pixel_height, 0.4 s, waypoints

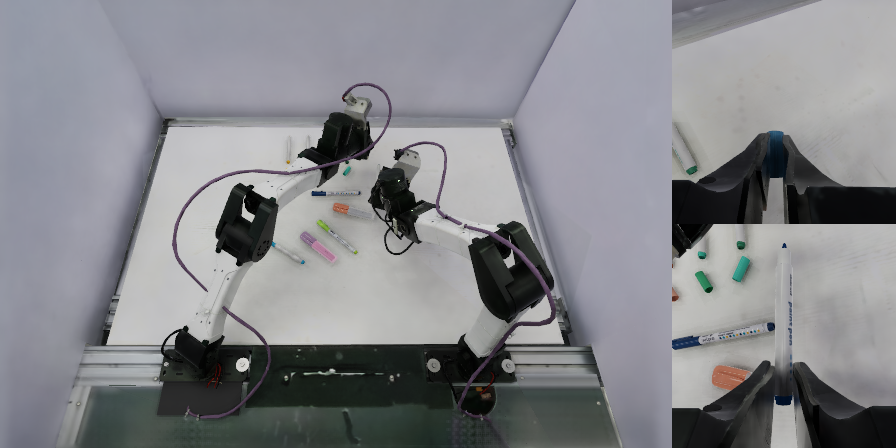R 122 849 592, -9 50 86, 94 32 -9, 11. L 99 823 734, 58 34 74, 81 -26 -52, 11. Camera 954, 1 87 50, 100 -1 0

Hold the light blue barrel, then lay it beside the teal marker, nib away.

R394184107495487463489 L369155078504507531489
